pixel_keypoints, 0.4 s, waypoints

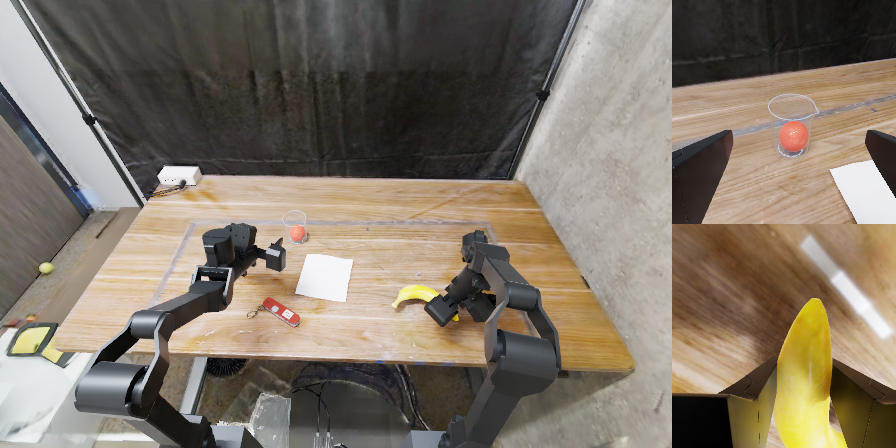R 292 219 831, -10 62 78, -77 44 -45, 25. L -189 34 837, 34 -45 83, 94 25 -25, 86. Camera 790, -1 -70 -71

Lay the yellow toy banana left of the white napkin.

R633577463615609461611615474 L403556500
